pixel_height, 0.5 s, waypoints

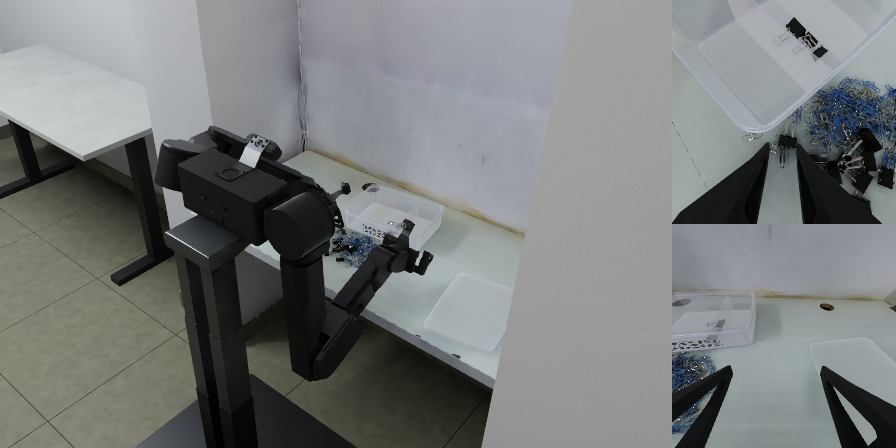R 228 1094 1461, 61 36 71, 76 -1 -65, 99. L 12 1175 1725, 58 81 8, 22 -6 -97, 31. Camera 1214, 0 56 83, 100 0 0

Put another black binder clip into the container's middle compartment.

R416251120500500500499 L340230016503508497505
